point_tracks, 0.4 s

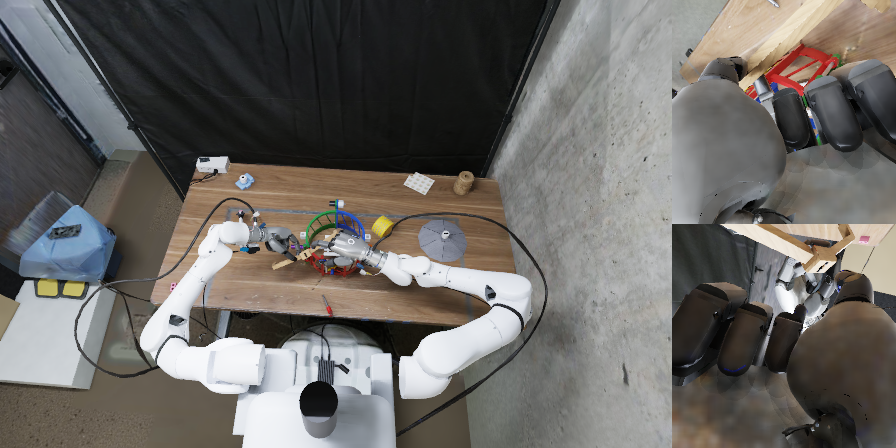R -57 100 1219, -66 14 74, 46 85 25, 43, tips -76 -137 231, -72 -189 231, -31 -138 134, -12 -143 127, 7 -146 125. L -137 120 1276, 48 84 25, 22 -39 89, 9, tips -47 161 216, -48 179 217, -18 147 127, 0 153 117, 17 159 112. Camera 1378, 1 -51 -86
0: (343.0, 250.6, 1.130)
1: (314.6, 245.7, 1.211)
2: (323.3, 261.3, 1.226)
3: (-0.076, -0.137, 0.231)
4: (-0.072, -0.189, 0.231)
5: (-0.031, -0.138, 0.134)
6: (-0.012, -0.143, 0.127)
7: (0.007, -0.146, 0.125)
10: (279.7, 229.4, 1.246)
11: (298.5, 255.9, 1.289)
12: (295.9, 259.8, 1.263)
13: (-0.047, 0.161, 0.216)
14: (-0.048, 0.179, 0.217)
15: (-0.018, 0.147, 0.127)
16: (0.000, 0.153, 0.117)
17: (0.017, 0.159, 0.112)

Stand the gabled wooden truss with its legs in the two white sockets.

0: (343.0, 250.5, 1.130)
1: (314.4, 245.3, 1.210)
2: (323.5, 261.6, 1.227)
10: (281.3, 229.7, 1.246)
11: (299.4, 257.0, 1.284)
12: (297.6, 259.7, 1.267)
